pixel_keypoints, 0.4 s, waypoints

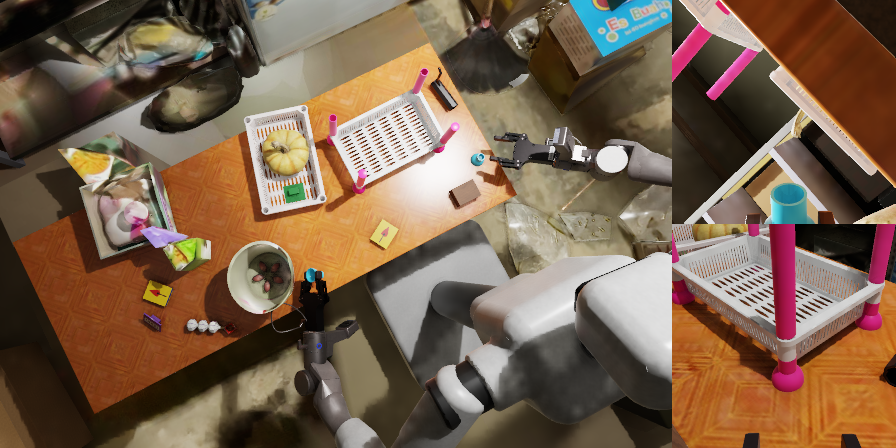R 420 -196 1198, -92 -19 35, 25 -96 14, 49. L -59 134 1179, -4 -99 12, -70 11 71, 34. Camera 1258, 0 -9 -100

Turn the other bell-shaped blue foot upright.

R707359376650366408659334408 L482647485481575483481574498
